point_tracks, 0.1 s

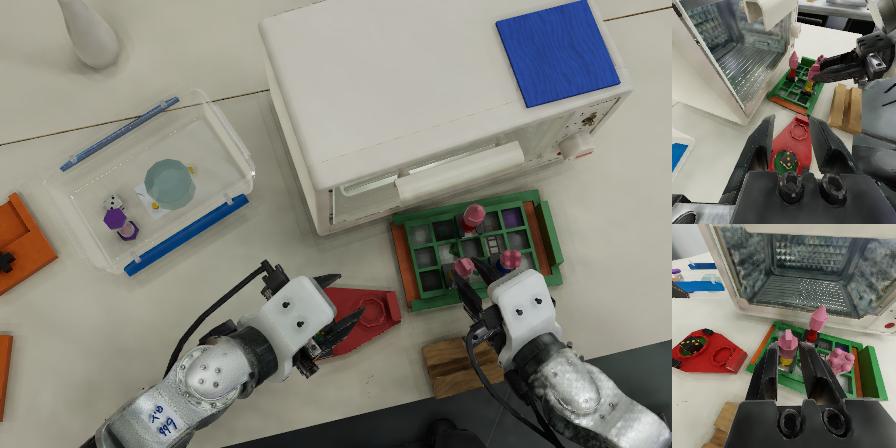R 134 52 765, -48 -66 58, 86 -50 14, 18. L 9 72 729, 71 -38 60, 60 78 -21, 33. Camera 819, 0 -26 -97
0: (542.2, 366.0, 0.696)
1: (451.8, 284.4, 0.763)
2: (483.1, 265.5, 0.768)
10: (249.1, 358.9, 0.657)
11: (361.6, 320.5, 0.723)
12: (328.9, 276.9, 0.734)

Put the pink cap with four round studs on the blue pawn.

0: (541.4, 365.1, 0.702)
1: (458.9, 280.1, 0.770)
2: (475.1, 270.1, 0.773)
10: (248.9, 358.8, 0.657)
11: (361.6, 320.8, 0.723)
12: (328.4, 276.5, 0.734)
